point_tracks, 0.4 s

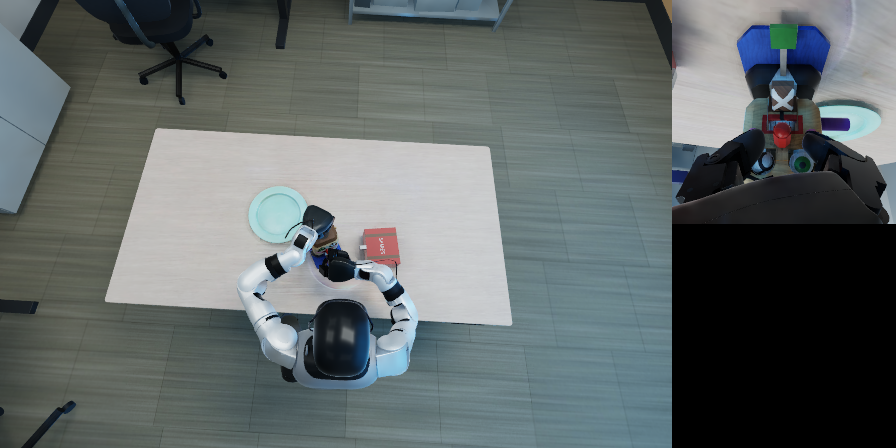R -15 117 1011, -29 -40 87, -91 38 -13, 32, tips -10 63 130, -11 101 129, -47 41 57. L -45 25 961, -1 35 94, 64 -72 28, 9, tips 1 76 120, 1 92 126, 45 46 56. Camera 1132, 1 -32 -95
0: (342.5, 277.7, 0.907)
1: (338.4, 255.2, 1.015)
2: (324.6, 261.3, 1.008)
3: (-0.010, 0.063, 0.130)
4: (-0.011, 0.101, 0.129)
5: (-0.047, 0.041, 0.057)
10: (320.9, 218.1, 0.849)
11: (325.2, 228.6, 0.965)
12: (319.3, 235.1, 0.957)
13: (0.001, 0.076, 0.120)
14: (0.001, 0.092, 0.126)
15: (0.045, 0.046, 0.056)

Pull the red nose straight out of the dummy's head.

0: (342.7, 276.4, 0.906)
1: (337.9, 253.9, 1.013)
2: (324.8, 259.6, 1.006)
10: (320.0, 216.0, 0.843)
11: (324.1, 226.1, 0.960)
12: (319.0, 232.0, 0.953)
14: (0.000, 0.092, 0.126)
